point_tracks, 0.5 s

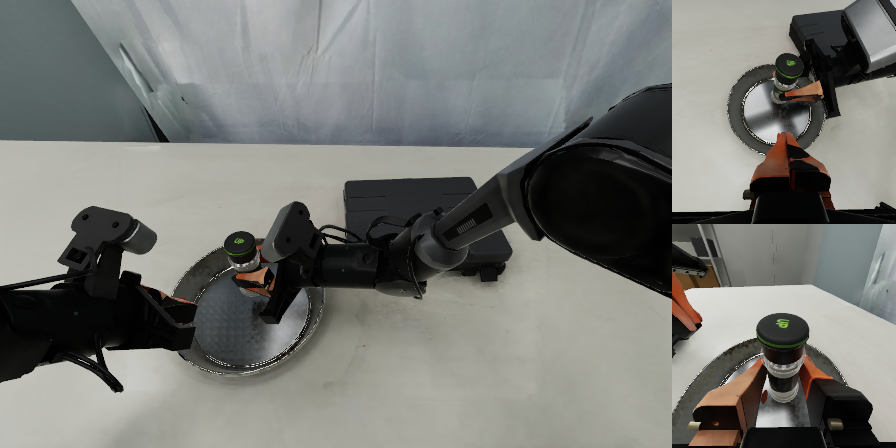R -126 63 493, -91 8 40, 24 -70 67, 41. L -178 102 394, 39 20 90, 89 16 -42, 0. Camera 485, -1 -69 -72
0: (323.1, 265.3, 0.444)
1: (240.4, 284.7, 0.472)
2: (257.5, 251.6, 0.513)
10: (70.5, 315.2, 0.287)
11: (189.3, 313.4, 0.390)
12: (177.2, 308.9, 0.399)

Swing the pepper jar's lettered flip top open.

0: (316.0, 273.4, 0.445)
1: (239.8, 282.6, 0.485)
2: (245.2, 271.4, 0.499)
10: (84.3, 311.5, 0.291)
11: (197.6, 314.7, 0.393)
12: (185.6, 310.2, 0.402)
